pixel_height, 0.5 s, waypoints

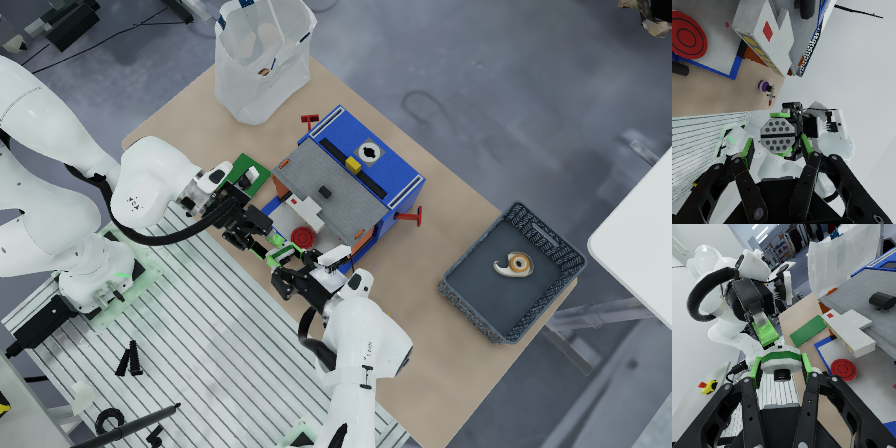R -117 952 219, -71 24 66, 68 49 55, 56. L -135 946 228, 76 41 -51, 53 -84 10, 73. Camera 1183, 0 96 29, 100 0 0

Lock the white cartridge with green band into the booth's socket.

R281254231500500500460 L277252232500499499448
